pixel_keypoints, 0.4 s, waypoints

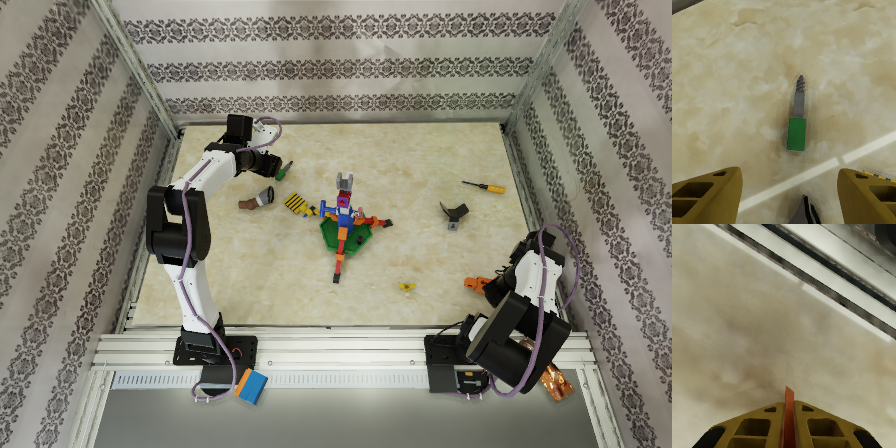R 403 187 934, 3 49 87, -88 43 -21, 4. L -201 -180 1070, 24 -11 96, 90 40 -18, 50. Camera 966, -2 -49 -87

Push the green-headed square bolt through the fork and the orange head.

R677585500661608499656613501 L412417537442429530425417533
